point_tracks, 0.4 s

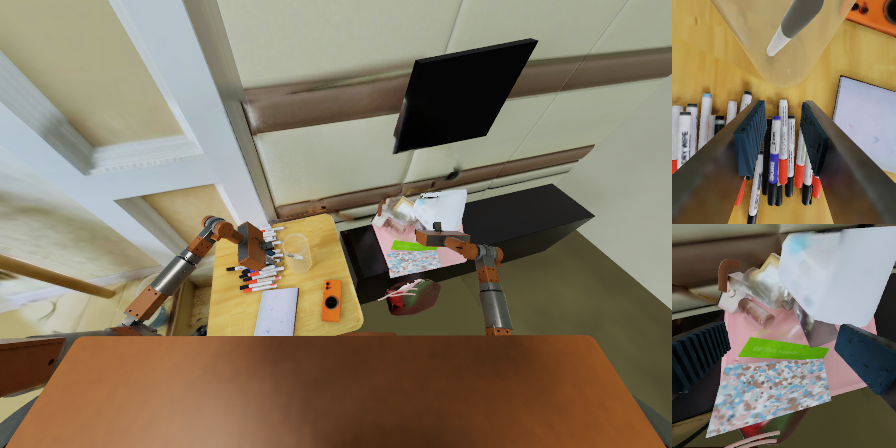R 390 35 920, 0 -15 99, 100 2 0, 88. L -255 133 868, 39 47 79, 28 76 -59, 27. Base. Camera 883, 1 -62 -79
0: (442.1, 238.6, 0.802)
1: (415.7, 232.1, 0.920)
2: (441.2, 232.6, 0.920)
10: (250.9, 245.7, 0.773)
11: (272.6, 262.6, 0.854)
12: (271.3, 252.5, 0.882)
base: (0.000, 0.000, 0.000)

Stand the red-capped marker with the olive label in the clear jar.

0: (442.1, 238.6, 0.801)
1: (415.7, 232.1, 0.920)
2: (441.3, 232.6, 0.920)
10: (253.3, 253.2, 0.812)
11: (275.2, 268.1, 0.892)
12: (273.8, 258.1, 0.920)
